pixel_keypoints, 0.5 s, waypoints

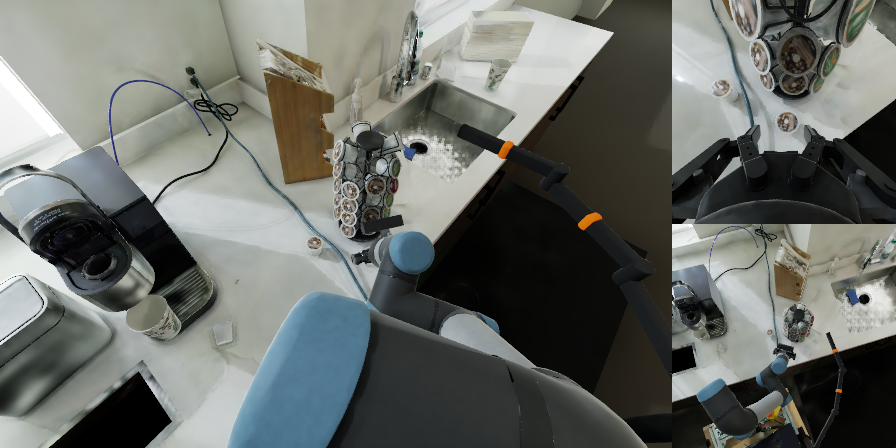R 99 80 831, -13 11 99, 97 -21 15, 68. Camera 817, 0 -58 -82

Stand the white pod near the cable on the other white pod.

R548543563523549555549539553
